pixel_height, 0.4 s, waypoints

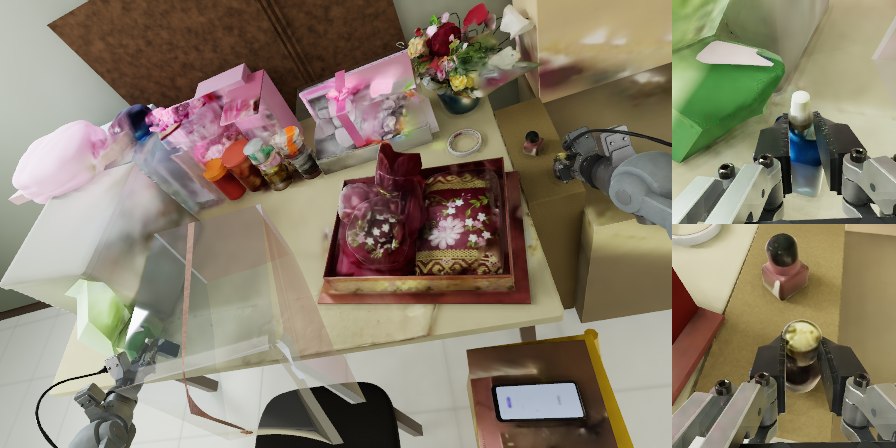R 194 798 637, -15 63 76, 98 0 20, 22. L -854 766 358, -24 47 85, 96 0 28, 15. Camera 862, -33 75 58, 92 40 0

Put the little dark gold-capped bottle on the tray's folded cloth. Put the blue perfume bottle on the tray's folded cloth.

R543133168501498502478 L118328214508500502485
